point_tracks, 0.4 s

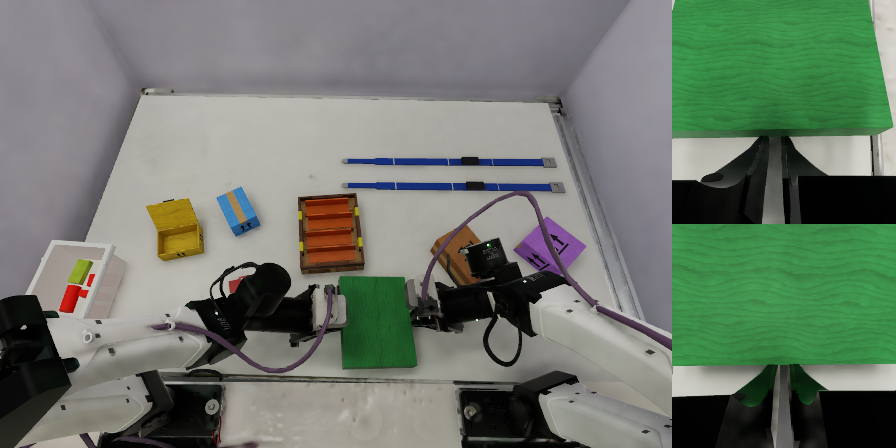R 146 181 666, -78 33 53, -6 -88 47, 8. L -1 186 656, 87 20 46, 4 89 -46, 8. Camera 706, -1 -45 -89
0: (476.6, 306.6, 0.602)
1: (414.7, 327.5, 0.659)
2: (412.3, 312.6, 0.672)
10: (274.5, 319.3, 0.601)
11: (335.9, 332.2, 0.649)
12: (335.4, 316.8, 0.662)

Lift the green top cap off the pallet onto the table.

0: (471.6, 302.6, 0.610)
1: (409.2, 323.0, 0.662)
2: (406.5, 307.6, 0.674)
10: (277.1, 318.4, 0.612)
11: (339.1, 329.9, 0.655)
12: (338.6, 314.9, 0.667)
